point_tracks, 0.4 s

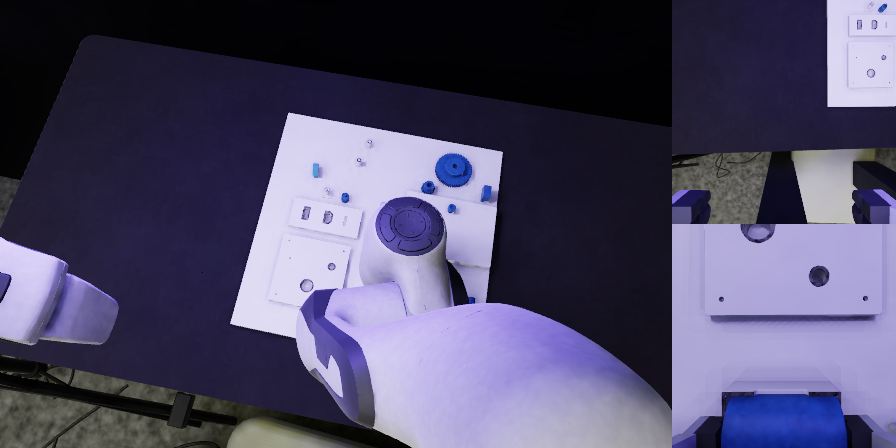R 74 98 780, 0 34 94, 20 -92 34, 59. L -291 82 494, 1 35 94, 98 20 -8, 78. Camera 807, 0 -33 -94
0: (392.9, 267.3, 0.668)
1: (380.3, 313.4, 0.767)
2: (389.0, 263.4, 0.794)
10: (-55.3, 278.6, 0.381)
11: (82.2, 320.3, 0.490)
12: (-11.8, 298.9, 0.498)

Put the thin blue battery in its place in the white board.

0: (393.2, 268.2, 0.667)
1: (379.3, 317.5, 0.765)
2: (390.0, 259.7, 0.795)
10: (-55.3, 278.7, 0.381)
11: (82.4, 320.4, 0.490)
12: (-11.9, 298.9, 0.498)
